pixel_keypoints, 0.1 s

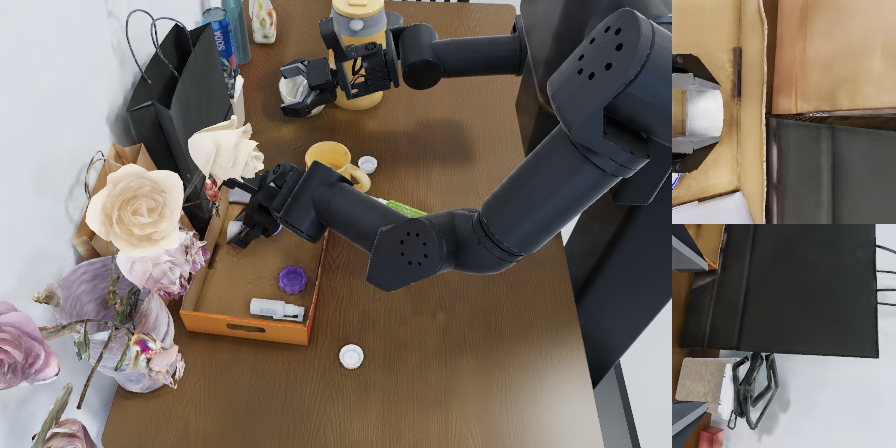R -123 -268 1203, -96 21 17, -7 -80 59, 107. L -195 18 1161, -63 41 66, 13 -78 61, 42. Camera 950, -1 -61 -79

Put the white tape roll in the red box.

L436474500407491503398534497
